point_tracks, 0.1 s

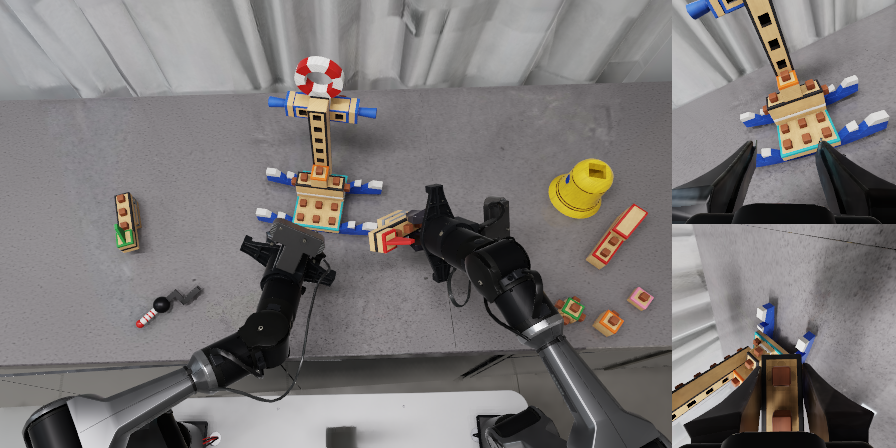R 133 0 805, -32 -21 92, 13 96 26, 31. L -66 14 813, 13 -60 79, 91 39 15, 49. Camera 888, -2 -42 -91
0: (451.8, 241.1, 0.694)
1: (412.4, 209.6, 0.798)
2: (414.9, 238.0, 0.812)
10: (283.0, 280.4, 0.719)
11: (316.4, 239.6, 0.818)
12: (279.7, 224.3, 0.808)

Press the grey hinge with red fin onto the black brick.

0: (471.2, 237.5, 0.693)
1: (430.5, 215.4, 0.802)
2: (430.1, 226.8, 0.806)
10: (291.5, 255.1, 0.729)
11: (326.7, 217.8, 0.825)
12: (288.8, 205.5, 0.823)
